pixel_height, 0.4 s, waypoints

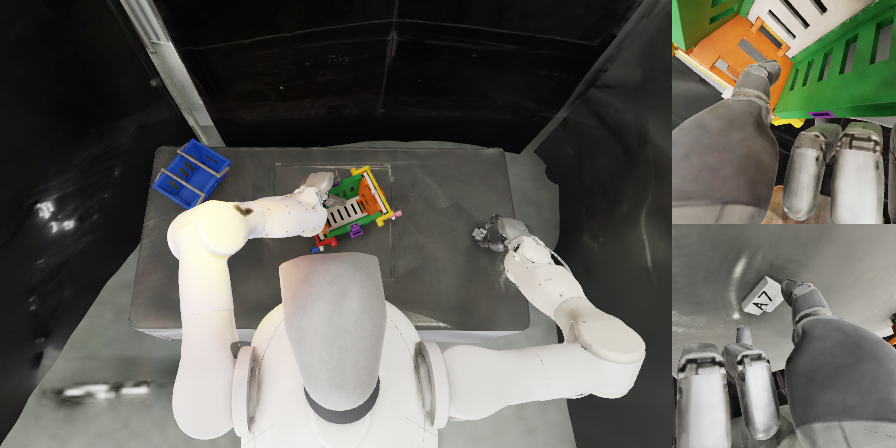R 464 1180 363, -23 96 13, -55 -1 -84, 52, tips -54 -63 200, -51 -126 201, -25 -77 96, -5 -80 91, 13 -87 82. L 3 1120 479, 40 91 10, -32 4 95, 58, tips -52 63 198, -51 132 199, -25 77 98, -4 79 93, 14 85 83. Camera 1210, 0 95 32, 100 0 0

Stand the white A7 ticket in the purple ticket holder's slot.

R486235024501500499503t500499500i500500500 L338193089500500500503t500501500i500499500
